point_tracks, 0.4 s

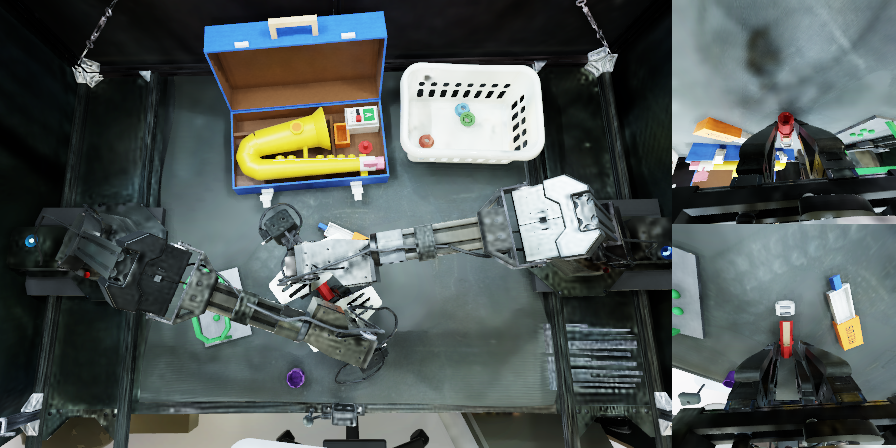R -39 102 798, -1 21 98, 80 -58 13, 34. L -17 141 825, -25 -17 95, -81 57 -11, 22. Camera 860, -2 -22 -98
0: (312.8, 270.6, 0.681)
1: (304.5, 284.9, 0.794)
2: (327.0, 268.2, 0.801)
10: (343.7, 317.6, 0.711)
11: (319.0, 300.6, 0.823)
12: (335.9, 288.3, 0.827)

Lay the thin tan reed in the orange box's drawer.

0: (311.4, 270.7, 0.696)
1: (305.9, 283.2, 0.810)
2: (324.2, 269.9, 0.816)
10: (343.7, 317.6, 0.711)
11: (323.4, 297.3, 0.824)
12: (331.6, 291.4, 0.826)
